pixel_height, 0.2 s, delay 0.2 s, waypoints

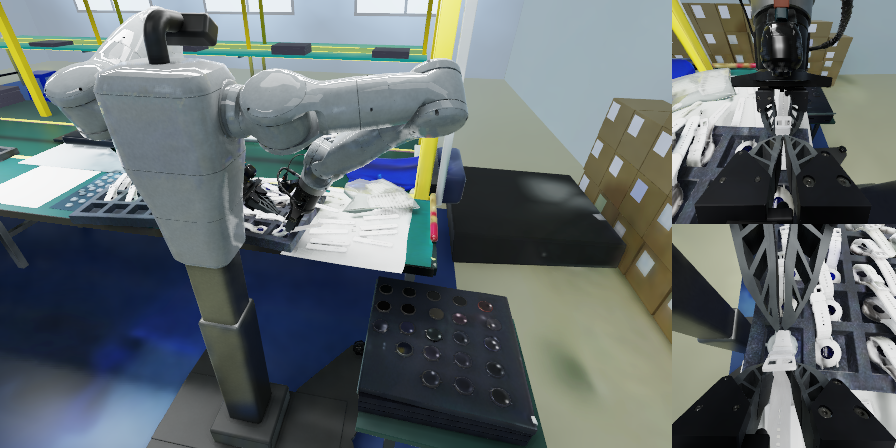R -130 570 828, -45 89 11, 25 0 97, 19. L -178 524 839, 79 57 -21, -26 0 -97, 0. Camera 612, 0 56 83, 100 0 0

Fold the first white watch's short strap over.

R292228039501501501481 L275213084500500500500
